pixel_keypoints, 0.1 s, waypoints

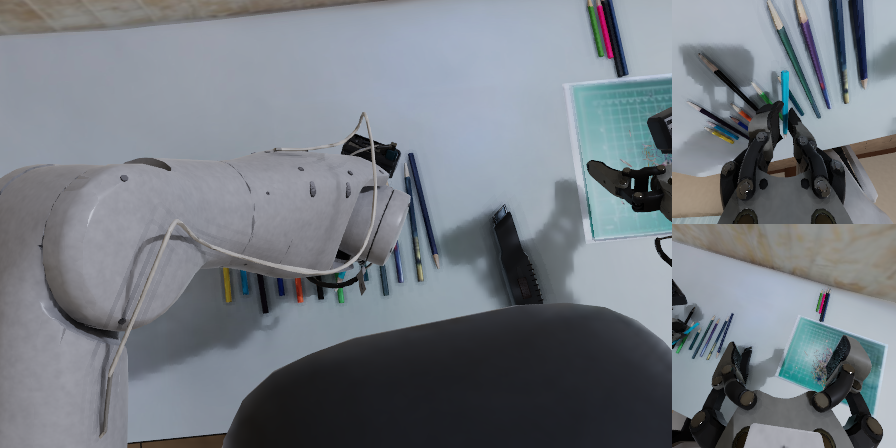R 338 -96 832, -35 -64 69, 90 -43 6, 121. L 21 29 973, 2 16 99, 93 35 -7, 6. Camera 1008, 0 -15 -99

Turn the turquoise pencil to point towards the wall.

L514514500517542500509523500
